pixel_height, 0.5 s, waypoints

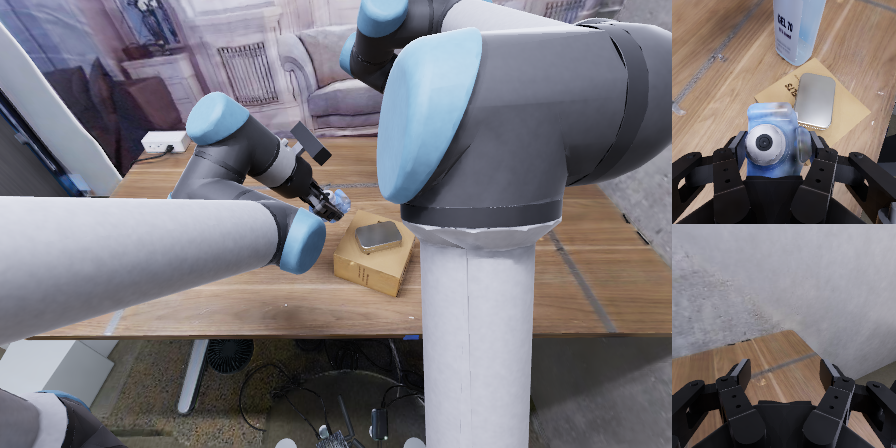R 270 332 562, 84 34 -43, -45 -1 -89, 69. L -25 443 462, 50 82 27, 47 0 -88, 56. Camera 633, -2 73 68, 100 2 0

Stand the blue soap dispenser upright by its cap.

R477127301500500500501 L381215169500526500460
